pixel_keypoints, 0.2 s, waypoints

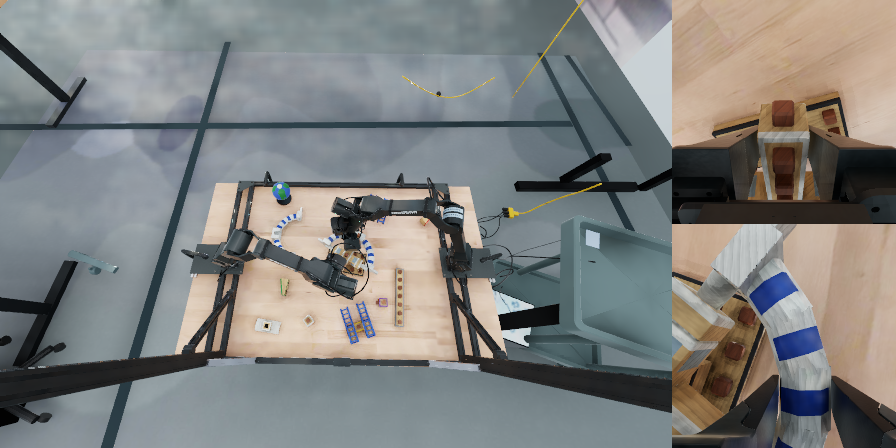R 29 41 1035, -34 41 85, -13 -91 39, 27. L -5 198 977, 18 12 98, -84 -49 22, 32. Camera 1046, 0 -41 -91

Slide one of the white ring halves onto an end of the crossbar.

R518499497507521501506514491 L492580501497574497501579504
